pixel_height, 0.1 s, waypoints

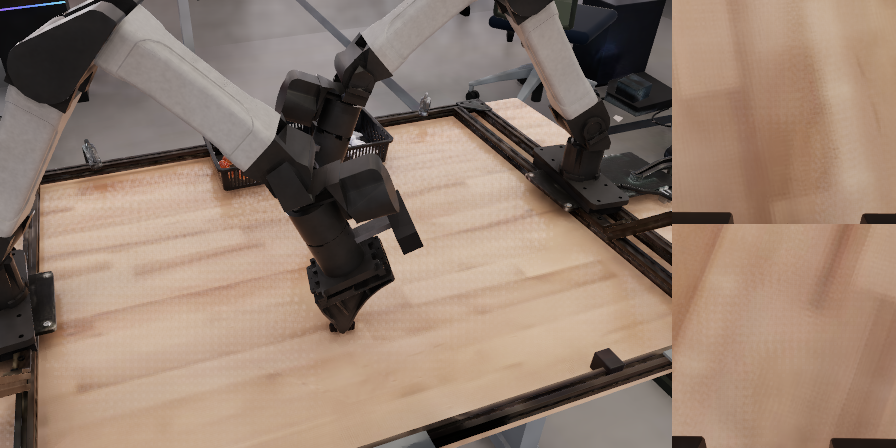R -17 576 842, -31 91 -26, -64 0 77, 14. L 5 576 600, 40 91 7, 16 0 -99, 17. Camera 595, 0 57 82, 100 0 0

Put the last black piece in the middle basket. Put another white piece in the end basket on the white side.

R324199051500498500486 L341299052499500500483
